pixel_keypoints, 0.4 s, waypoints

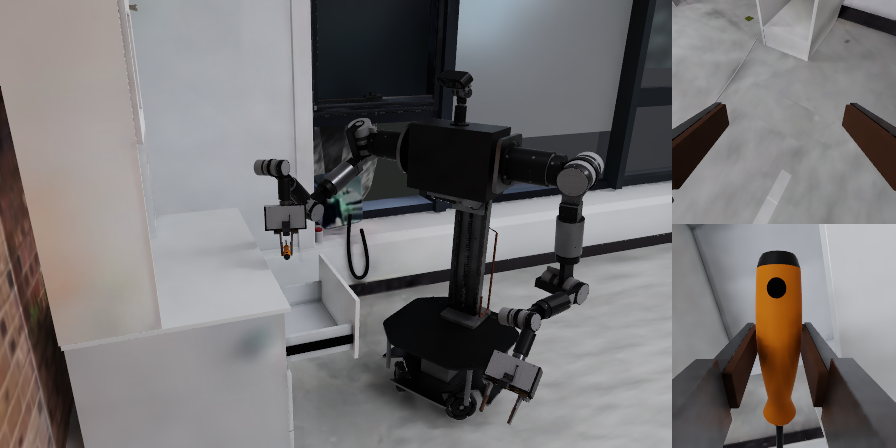R -171 97 1763, 2 98 17, -99 4 -11, 25. L 449 530 1419, -48 82 -31, -77 -22 61, 74. Base. Head -28 39. Camera 754, 0 -94 -34

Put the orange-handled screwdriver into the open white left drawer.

R465502479470554479464554480 L675723500 B500500501 E500500
